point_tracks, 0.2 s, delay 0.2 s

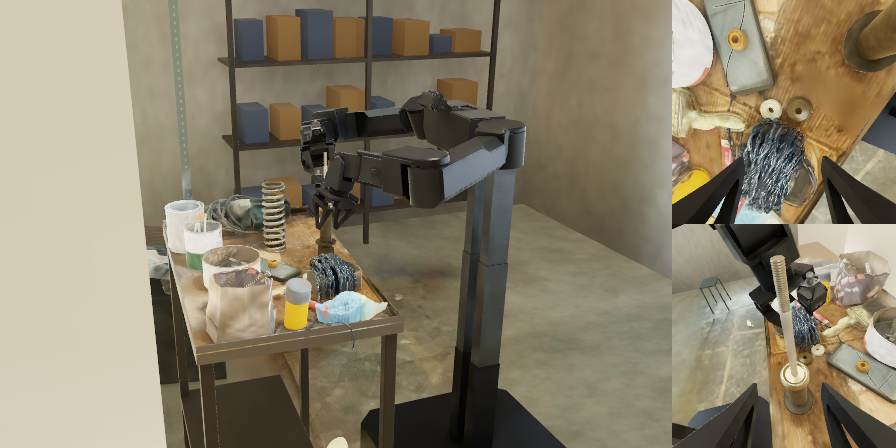R -36 -146 1951, 19 70 -69, -98 16 -10, 49. L -21 2 1810, -30 90 32, 74 0 67, 58. Camera 767, 0 -94 -34
0: (315.9, 145.4, 2.034)
1: (335.0, 170.1, 1.954)
2: (311.0, 173.8, 1.947)
10: (341.6, 182.6, 1.771)
11: (338.9, 224.9, 1.836)
12: (316.4, 224.8, 1.784)

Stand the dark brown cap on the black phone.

0: (342.1, 164.4, 2.070)
1: (367.1, 181.0, 1.982)
2: (344.1, 186.8, 1.968)
10: (320.4, 200.4, 1.814)
11: (333.3, 242.3, 1.864)
12: (306.8, 246.0, 1.830)
